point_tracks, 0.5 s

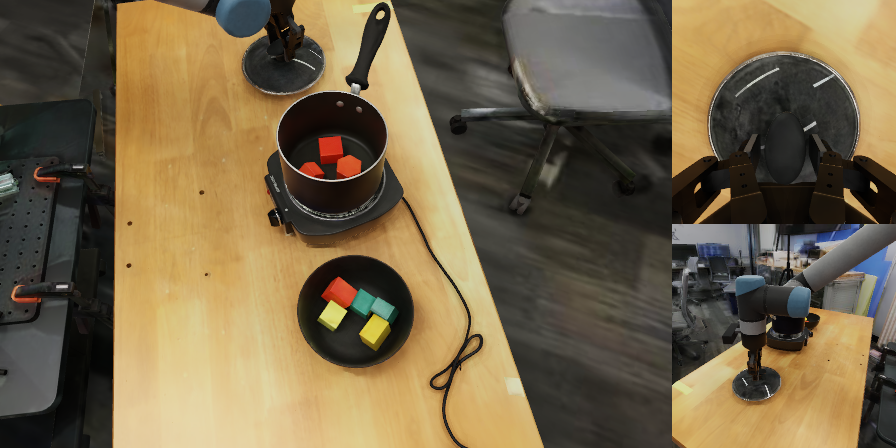R -106 -347 1004, 0 45 89, 62 70 -36, 44. Camera 795, 0 -46 -89
0: (274.9, -7.4, 0.898)
1: (271.9, 36.0, 1.016)
2: (291.2, 54.9, 0.993)

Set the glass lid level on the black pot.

0: (275.1, -8.0, 0.897)
1: (278.1, 41.2, 1.008)
2: (285.4, 48.3, 1.000)
